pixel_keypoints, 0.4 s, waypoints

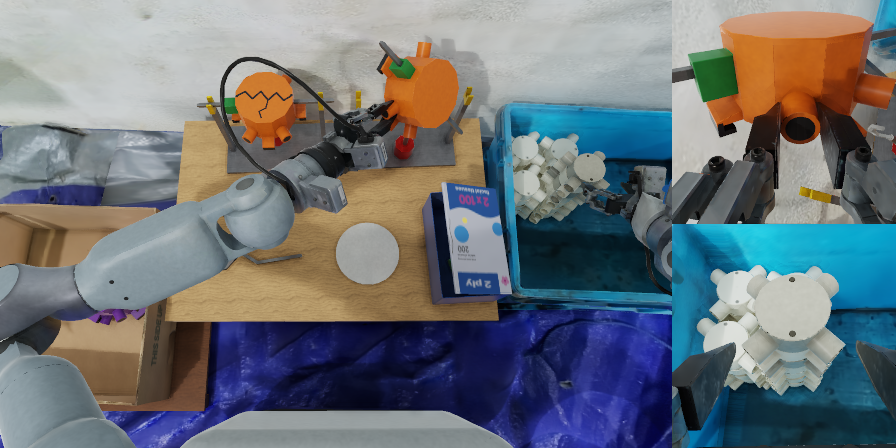R 535 -79 942, 1 -43 90, 100 0 -1, 78. L 91 -189 782, 67 -59 45, 29 76 58, 23. Camera 1184, -2 -28 -96

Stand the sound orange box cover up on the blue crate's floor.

R799478500739442500791441500 L491376449544340456546325466
